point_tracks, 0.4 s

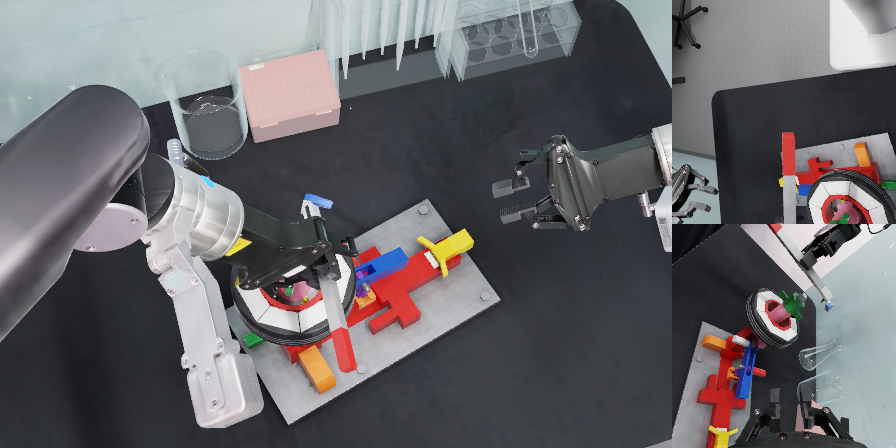R 164 -22 920, -93 26 28, -35 -87 -35, 19. L -13 41 846, 57 29 77, -80 43 42, 11. Camera 1089, 0 -44 -90
0: (642.1, 164.8, 0.886)
1: (518.1, 218.5, 0.927)
2: (506.1, 181.5, 0.913)
10: (229.5, 231.4, 0.753)
11: (306.5, 278.8, 0.852)
12: (334.8, 264.0, 0.839)

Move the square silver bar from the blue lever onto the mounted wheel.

0: (666.1, 167.3, 0.919)
1: (540.5, 208.5, 0.955)
2: (533.5, 169.6, 0.951)
10: (229.4, 231.5, 0.753)
11: (311.2, 276.4, 0.850)
12: (329.6, 266.8, 0.842)
